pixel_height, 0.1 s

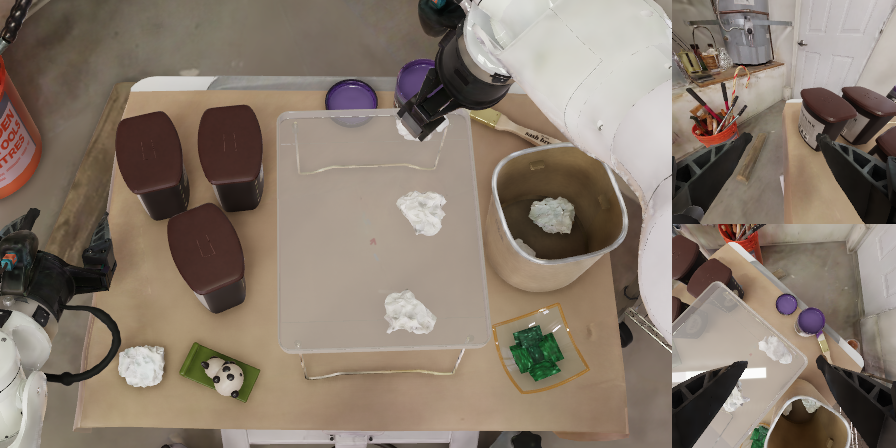R 115 846 499, -19 96 20, 73 1 68, 85. L -309 955 401, 9 46 88, 100 -5 -7, 85. Camera 1054, 0 92 39, 100 0 0

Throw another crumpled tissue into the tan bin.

R434100209500500499501
